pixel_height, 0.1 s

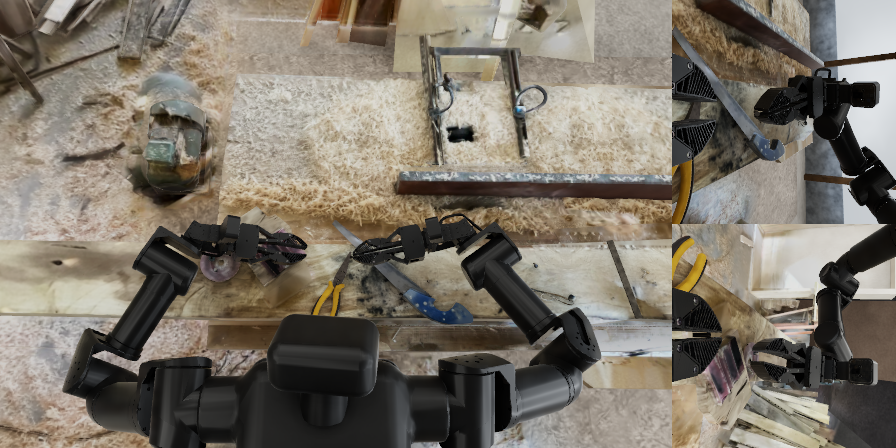R 70 1141 325, -97 18 -16, -18 -7 98, 4. L -65 1136 333, 95 31 -5, -6 3 -100, 16. Camera 1263, 2 94 33, 100 -2 0

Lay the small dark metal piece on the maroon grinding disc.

R352252127493514515496 L318251127496495473501
